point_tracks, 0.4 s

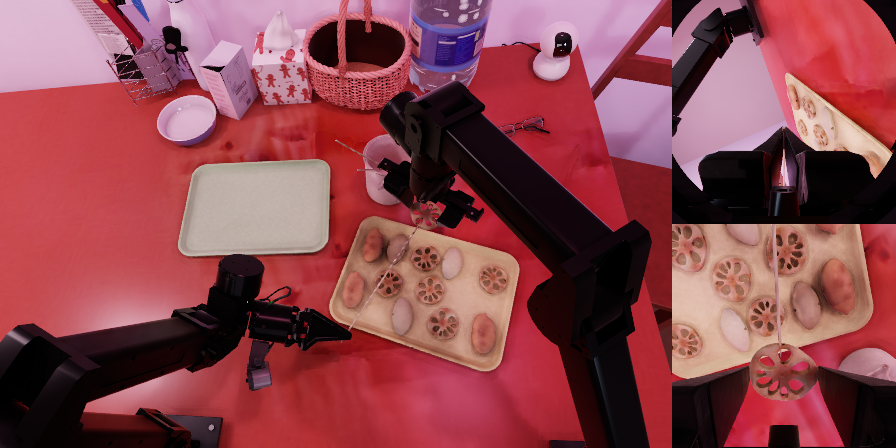R 147 -18 737, 11 45 89, -78 -52 36, 56. L 13 169 687, 97 21 14, -18 16 97, 1. Camera 778, -9 -49 -87
0: (430.1, 173.0, 0.631)
1: (444.5, 224.7, 0.723)
2: (405.7, 201.5, 0.751)
10: (267.2, 320.1, 0.670)
11: (342.9, 333.5, 0.697)
12: (345.6, 334.5, 0.677)

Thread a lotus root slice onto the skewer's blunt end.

0: (434.5, 168.2, 0.632)
1: (451.2, 216.6, 0.727)
2: (414.5, 194.9, 0.754)
10: (266.9, 320.2, 0.670)
11: (342.7, 333.8, 0.697)
12: (345.1, 334.8, 0.677)
